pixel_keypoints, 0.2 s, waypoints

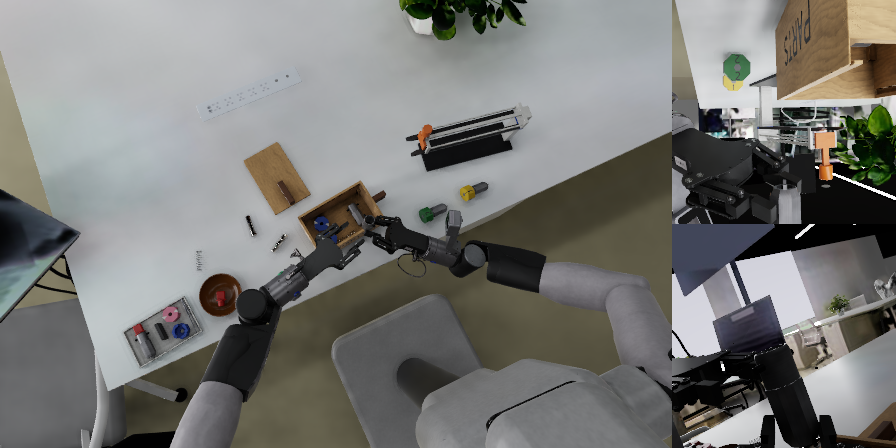R 80 8 983, -93 -31 -22, 14 -82 56, 28. L 32 26 936, 76 -57 31, -64 -75 17, 44. Camera 1120, 0 -22 -98

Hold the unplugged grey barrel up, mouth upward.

R581529500534515505536497496 L473568499505499499526536498
